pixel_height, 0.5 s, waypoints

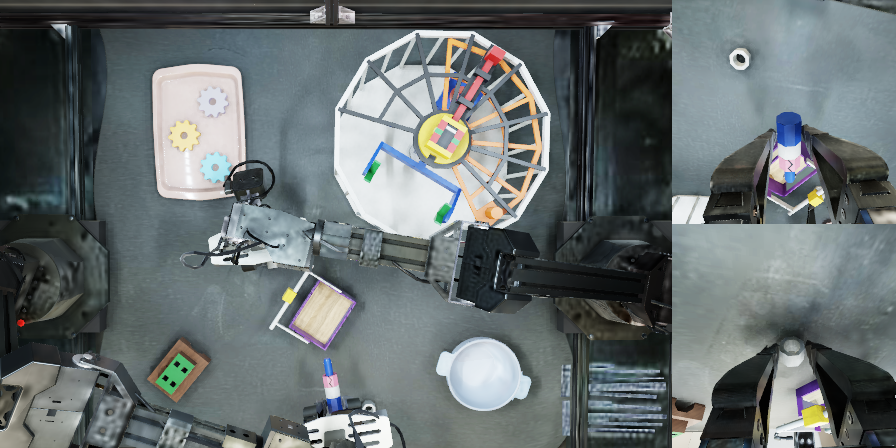R -100 877 -83, 6 96 -26, 98 -1 19, 21. L 4 796 -299, -1 100 0, -99 -1 -17, 22. Camera 897, 1 100 -3, 100 -1 0

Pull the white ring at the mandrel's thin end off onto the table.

R272257021500500500517 L334404101500500500478
